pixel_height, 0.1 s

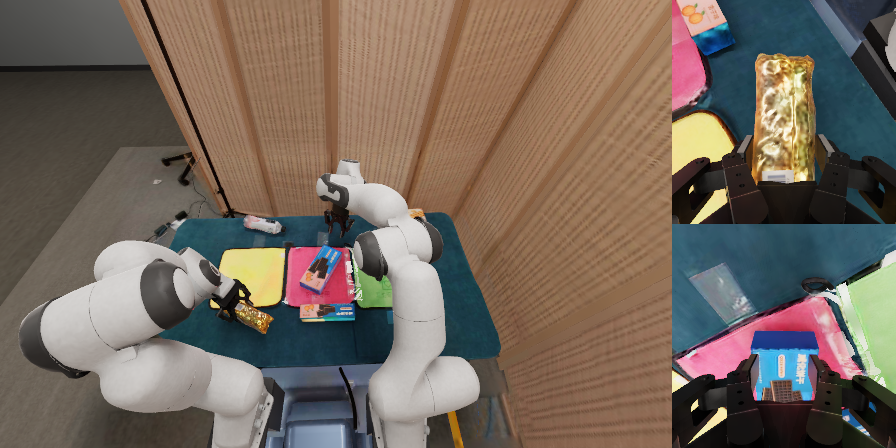R 6 966 739, -15 94 -31, 89 -1 -46, 44. L -332 1000 390, 44 87 -20, -42 1 -91, 54. Camera 1087, 0 78 63, 100 0 0

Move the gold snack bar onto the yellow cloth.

R336232122500500500501 L244314093499499498500
